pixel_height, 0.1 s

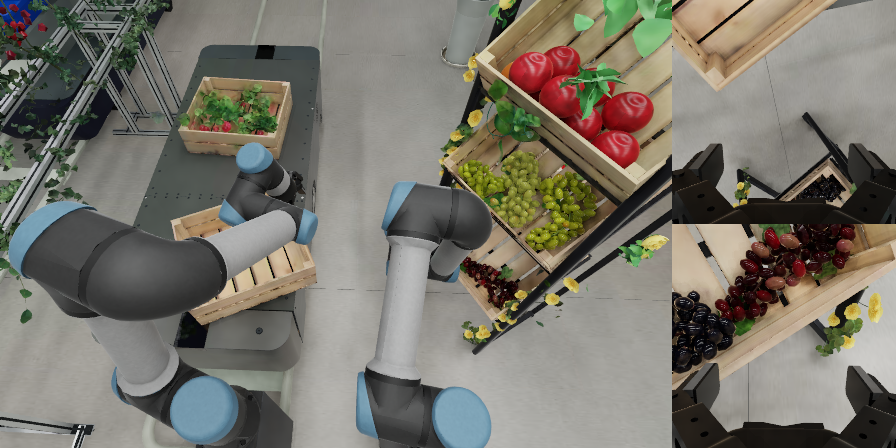R 379 1248 634, 67 74 -6, -13 4 -99, 85. L -116 907 649, 27 94 20, 20 -26 95, 85. Camera 1312, -1 84 54, 100 1 0

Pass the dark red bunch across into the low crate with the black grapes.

R432262065496490500501 L299206405500500500501
